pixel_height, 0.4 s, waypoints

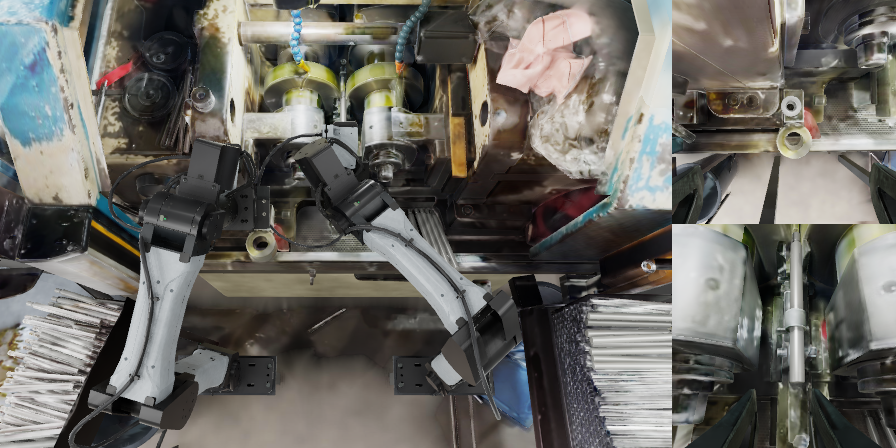R 5 819 398, -3 70 72, 100 1 3, 33. L -177 755 291, 0 90 44, 100 0 0, 98. Camera 1064, 0 95 32, 100 0 0

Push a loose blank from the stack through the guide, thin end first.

R345171259498504498501 L232204308500500500501
